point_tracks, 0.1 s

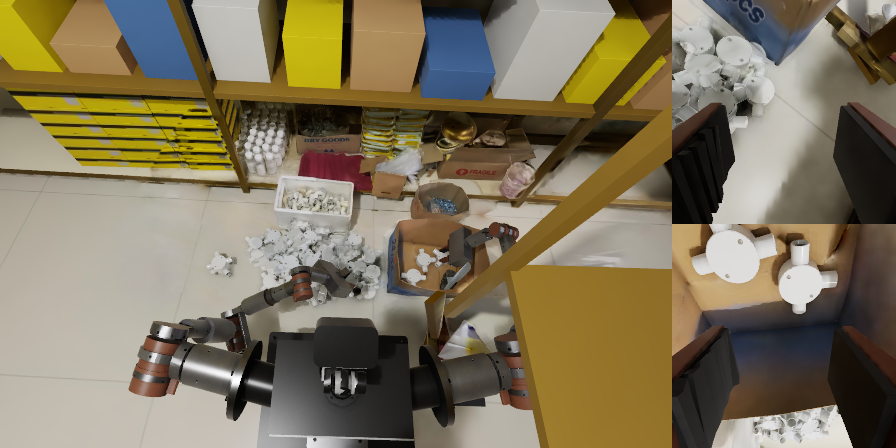R 461 136 1505, -43 40 81, -18 84 -52, 41. L 45 221 1336, 57 25 78, 54 61 -58, 43. Camera 1607, 2 -47 -88
0: (463.5, 245.7, 1.408)
1: (443.4, 249.4, 1.521)
2: (443.1, 261.9, 1.490)
10: (329.3, 278.1, 1.242)
11: (352.4, 288.0, 1.317)
12: (343.2, 276.3, 1.354)

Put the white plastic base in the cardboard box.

done
